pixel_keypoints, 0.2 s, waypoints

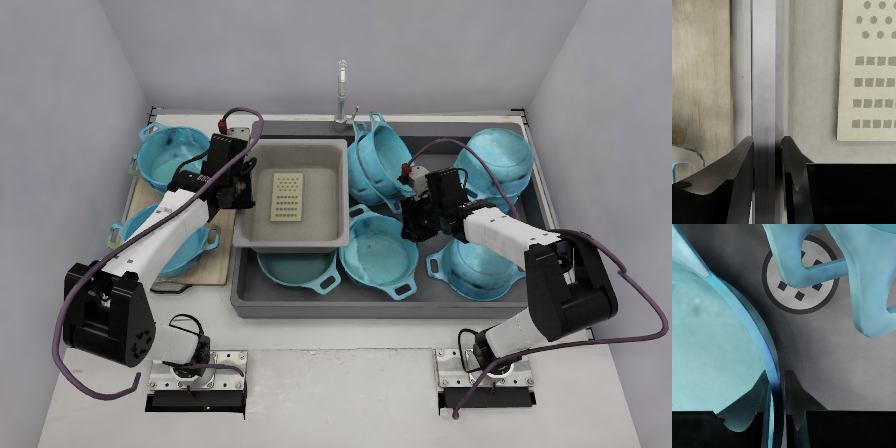R 170 23 1032, -43 1 90, 85 -34 40, 8. L -211 -58 956, -2 -18 98, 100 0 2, 17. Camera 975, 2 -50 -87

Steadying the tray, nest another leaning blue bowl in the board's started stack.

R613505467576507472583503469 L394472500410461500402461500
